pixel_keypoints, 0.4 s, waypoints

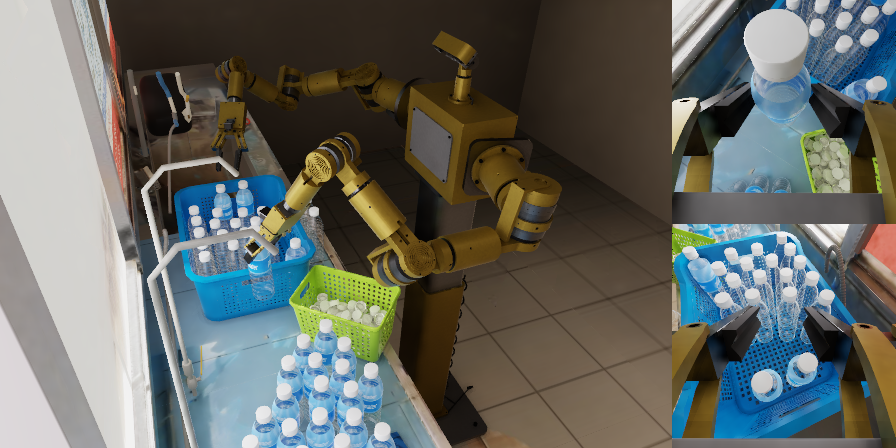R -350 -182 1697, -4 96 -26, -100 -3 5, 46. L -190 69 1297, -43 49 76, 63 -44 64, 57. Camera 1110, 0 -83 -56

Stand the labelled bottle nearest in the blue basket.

R409350448423403450397405443 L446454511442481509422495522
